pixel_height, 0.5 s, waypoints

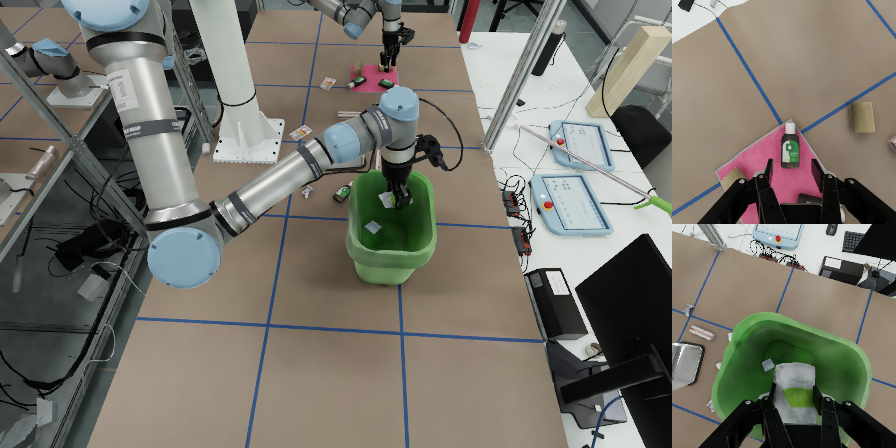R 153 729 586, 10 99 3, 26 0 -97, 56. L 245 916 1518, 9 99 -6, -57 0 -82, 61. Camera 1021, -1 82 57, 100 1 0

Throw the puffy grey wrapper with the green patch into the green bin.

R396199292500500500487 L390067105500500500499
